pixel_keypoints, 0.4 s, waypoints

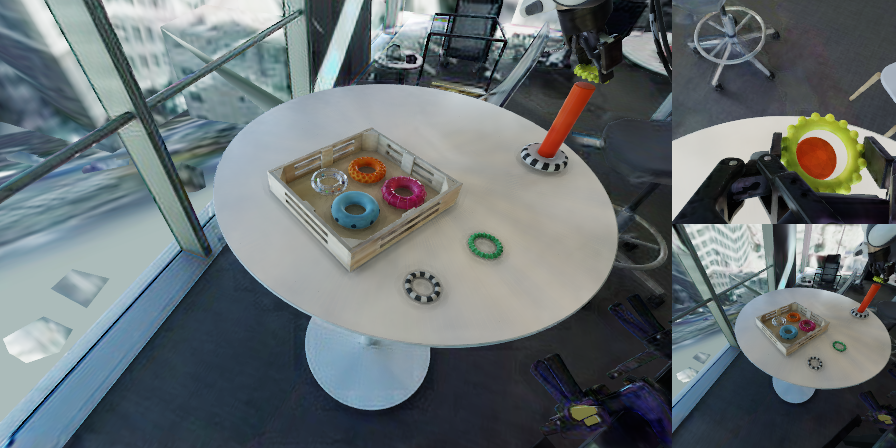R 523 -309 652, 62 51 60, 7 72 -69, 66. Camera 479, 1 -69 -73

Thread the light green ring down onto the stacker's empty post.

R732233557737291537755312562
